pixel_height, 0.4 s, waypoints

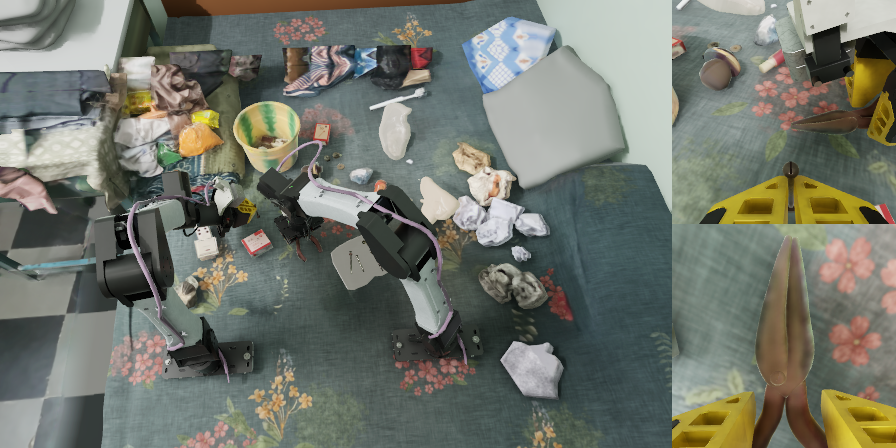R -99 935 457, -10 98 15, 84 0 54, 34. L -214 890 495, 85 41 34, 38 -2 -92, 3. Camera 981, 0 89 46, 100 1 0

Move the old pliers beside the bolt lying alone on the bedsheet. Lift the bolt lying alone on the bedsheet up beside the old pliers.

R297235022501501499483 L252210091500500500497
